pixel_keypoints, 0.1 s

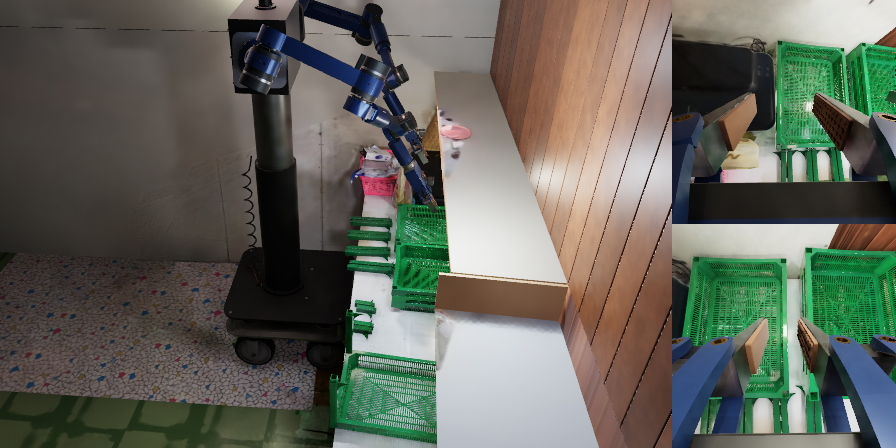R 347 -62 2100, 53 75 40, -12 53 -84, 30. L 342 -254 2273, 52 78 34, -12 46 -88, 58. Base. Camera 1366, 0 -83 -56

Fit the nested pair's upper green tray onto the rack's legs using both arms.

R581438502597471504597483500 L573365501588410499588397503
